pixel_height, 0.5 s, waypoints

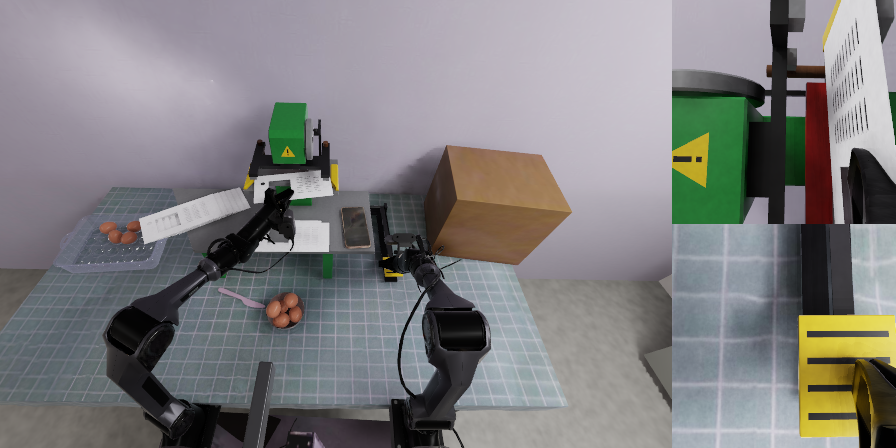R 223 808 485, -1 88 47, 100 0 2, 0. L -116 581 578, 49 -2 87, 2 100 1, 2. Camera 893, 2 78 63, 100 -3 0

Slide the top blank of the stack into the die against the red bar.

R396265086499500500500 L291191302499500503498
